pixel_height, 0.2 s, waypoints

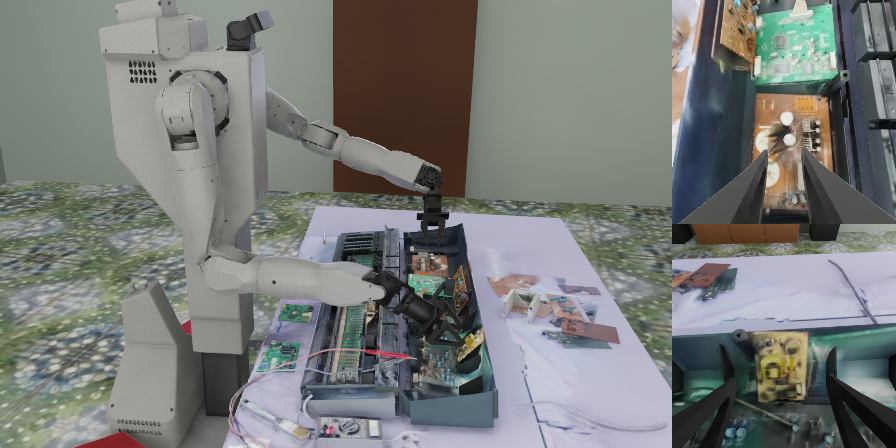R 292 799 1423, 85 52 -11, -14 1 -99, 82. L 307 787 1984, -2 81 -59, -99 5 9, 31. Camera 891, 0 34 94, 100 0 0

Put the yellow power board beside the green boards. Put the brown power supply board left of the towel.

R467342073502500499501 L432255070500500501499
